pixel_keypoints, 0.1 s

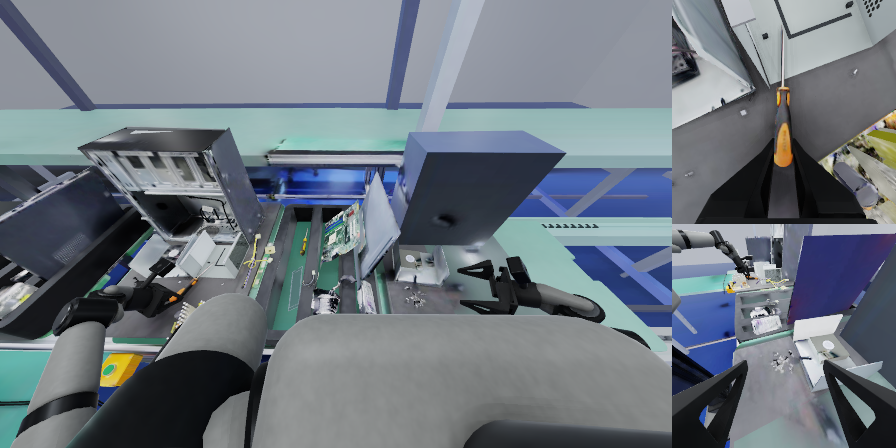R 333 161 489, -88 1 48, 35 -68 65, 90. L -502 231 591, 18 33 93, 92 27 -28, 22. Base. Camera 603, -1 -70 -72

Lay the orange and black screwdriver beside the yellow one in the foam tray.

R689604500629620506625568495 L291607469342607478336603472 B500500500
